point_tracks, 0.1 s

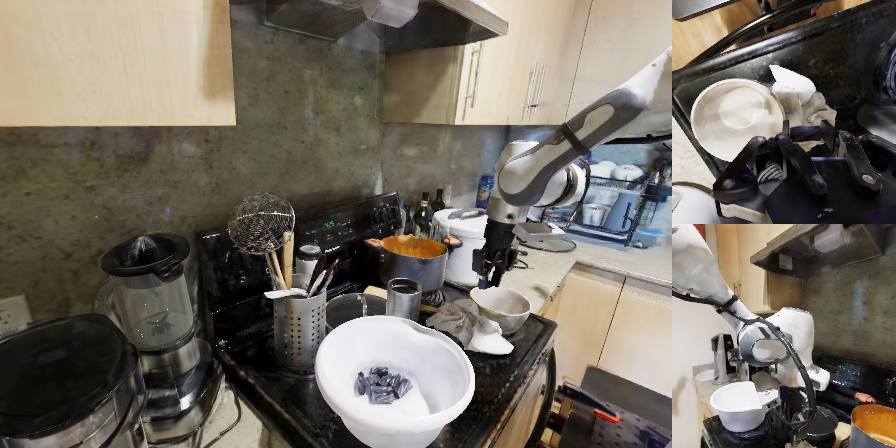R 382 148 849, -9 96 27, -88 5 -47, 39. Camera 548, 3 -95 -31
0: (499.4, 237.9, 0.816)
1: (496.7, 281.8, 0.863)
2: (480.8, 285.0, 0.835)

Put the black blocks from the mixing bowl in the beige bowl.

0: (505.2, 241.9, 0.842)
1: (496.8, 285.2, 0.880)
2: (491.5, 286.2, 0.870)
